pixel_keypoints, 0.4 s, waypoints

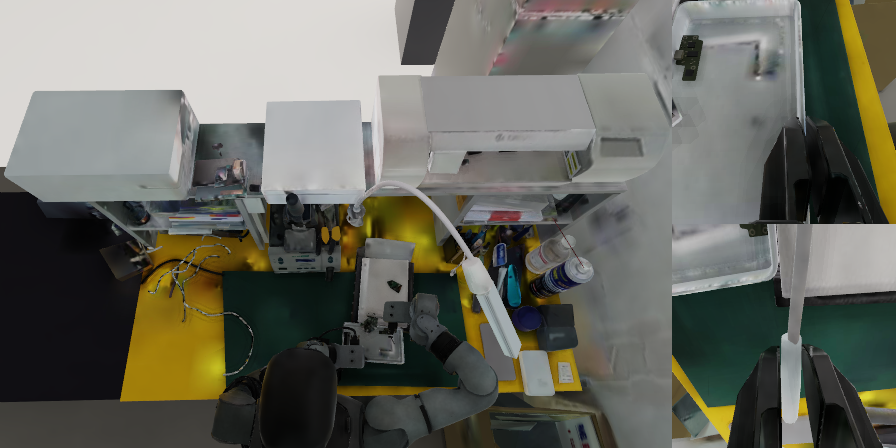R 209 258 990, 8 46 89, 20 -88 43, 10. L 70 348 986, 78 30 55, -7 92 -39, 2. Camera 1097, 1 -39 -92

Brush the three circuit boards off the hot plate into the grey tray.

R585654484579678486580665482 L490696500527709502528699498
